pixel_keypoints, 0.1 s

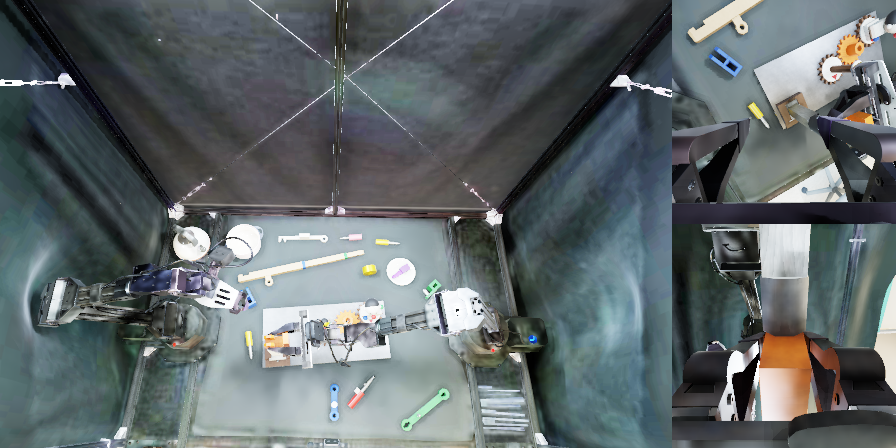R -173 320 1027, -99 6 -10, 10 89 -44, 28. L -266 206 992, 34 37 86, 89 16 -43, 60. Camera 1256, 2 -45 -90

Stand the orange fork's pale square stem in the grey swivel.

R480669502436657506437695499 L370603500412624498387611502
